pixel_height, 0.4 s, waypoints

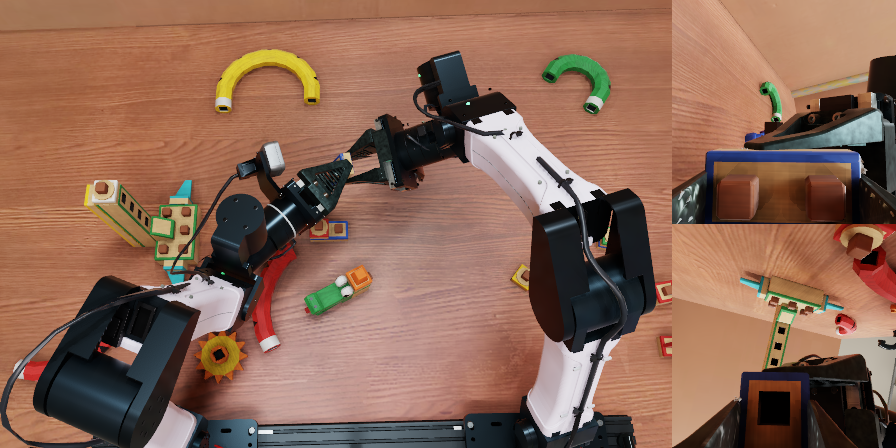R 6 753 355, -88 47 -10, 22 21 -95, 30. L -9 743 344, 70 12 70, 31 -94 -15, 63. Camera 908, -1 94 34, 100 1 0

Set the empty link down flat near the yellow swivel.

R348170156499500500531 L336173166500499500459
